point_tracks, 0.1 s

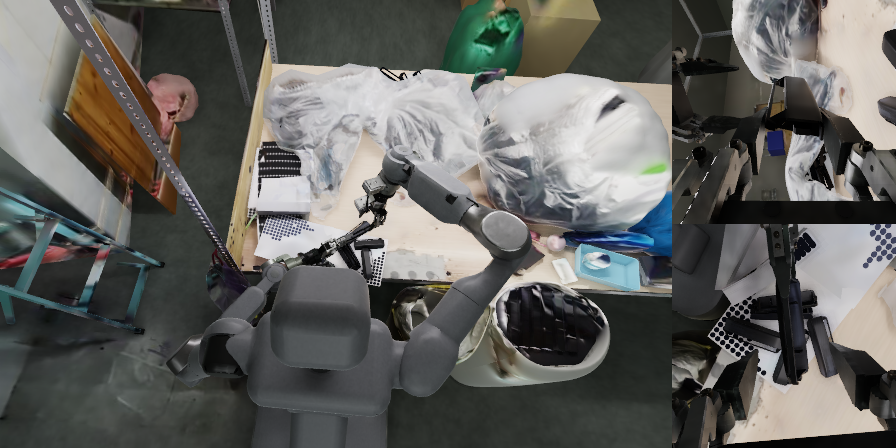R 103 -4 1263, -25 56 79, -51 -77 38, 60. L 47 49 1299, 86 -44 27, -11 37 92, 41. Camera 1342, 2 -46 -89
0: (377.5, 201.8, 1.169)
1: (371.9, 231.8, 1.248)
2: (359.4, 214.1, 1.279)
10: (319.9, 253.2, 1.267)
11: (348.0, 240.6, 1.327)
12: (350.4, 235.0, 1.271)

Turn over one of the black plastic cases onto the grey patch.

0: (377.4, 201.8, 1.169)
1: (371.9, 231.9, 1.248)
2: (359.3, 214.0, 1.279)
10: (320.0, 253.4, 1.266)
11: (347.0, 237.7, 1.322)
12: (351.7, 238.2, 1.274)
